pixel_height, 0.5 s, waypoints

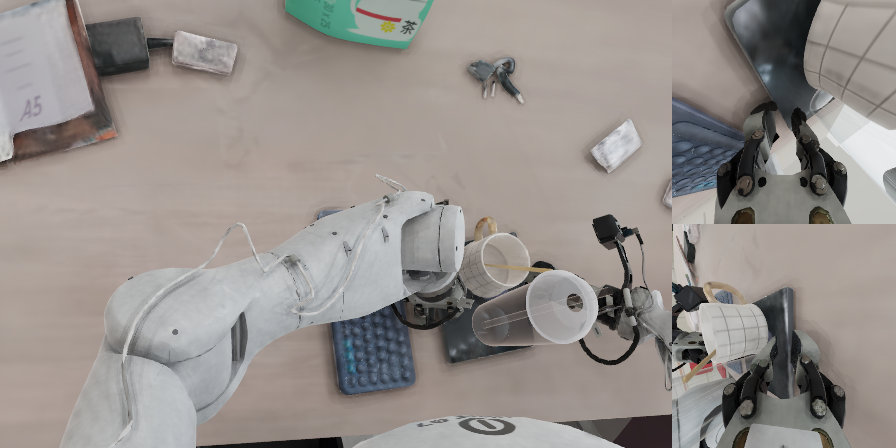R 542 849 190, -60 66 45, 75 66 5, 18. L 396 852 128, 50 84 -21, 84 -53 -10, 19. Camera 873, 25 93 27, 97 -26 0

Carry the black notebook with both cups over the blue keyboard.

R529274022498499501497 L442311022497499502504
